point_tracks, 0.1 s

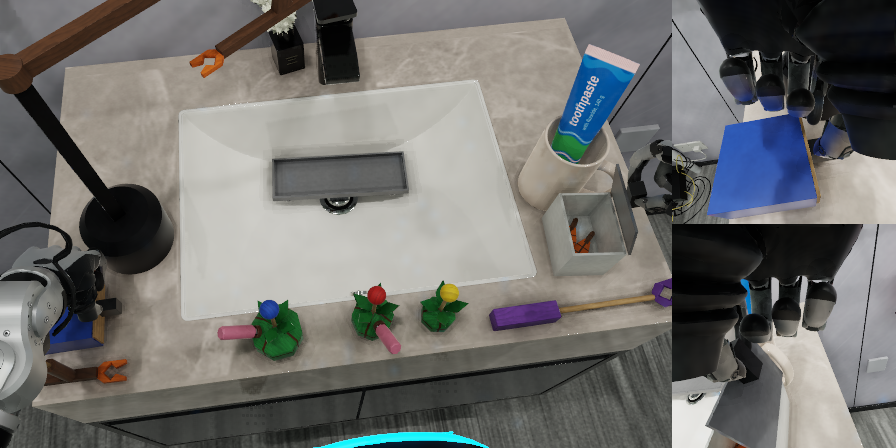R 320 -32 610, -35 42 84, 3 90 -43, 15, tips -7 -83 147, -10 -114 145, 6 -80 107, 19 -83 99, 33 -86 91. L -269 84 643, 3 58 82, -15 -80 57, 23, tips -5 76 146, -8 113 144, 7 78 106, 19 80 98, 33 85 91. Camera 669, 0 -44 -90
0: (741.6, 131.8, 0.509)
1: (631.4, 179.5, 0.617)
2: (639.9, 208.5, 0.602)
3: (-0.007, -0.083, 0.147)
4: (-0.010, -0.114, 0.145)
5: (0.006, -0.080, 0.107)
6: (0.019, -0.083, 0.099)
7: (0.033, -0.086, 0.091)
10: (50.3, 239.8, 0.545)
11: (98.2, 282.5, 0.655)
12: (94.9, 316.0, 0.630)
13: (-0.005, 0.076, 0.146)
14: (-0.008, 0.113, 0.144)
15: (0.007, 0.078, 0.106)
16: (0.019, 0.080, 0.098)
17: (0.033, 0.085, 0.091)

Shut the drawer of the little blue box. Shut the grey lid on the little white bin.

0: (692.8, 131.4, 0.506)
1: (616.5, 188.0, 0.617)
2: (620.9, 204.3, 0.609)
10: (5.6, 243.1, 0.501)
11: (82.9, 281.5, 0.613)
12: (74.5, 324.5, 0.585)
13: (-0.006, 0.075, 0.146)
